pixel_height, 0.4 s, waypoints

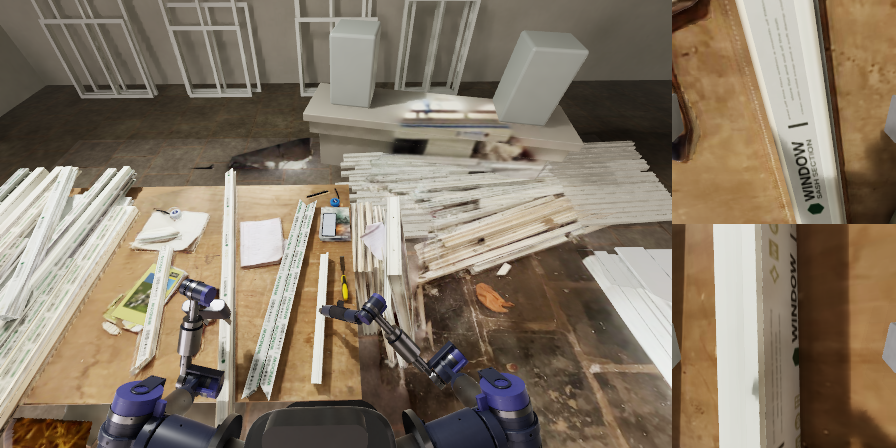R -25 1228 517, -42 82 40, 88 47 -4, 90. L -499 1176 454, 1 100 0, 100 -1 1, 90. Camera 1301, 0 76 65, 100 0 0

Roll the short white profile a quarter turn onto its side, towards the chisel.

R330310099500499489499
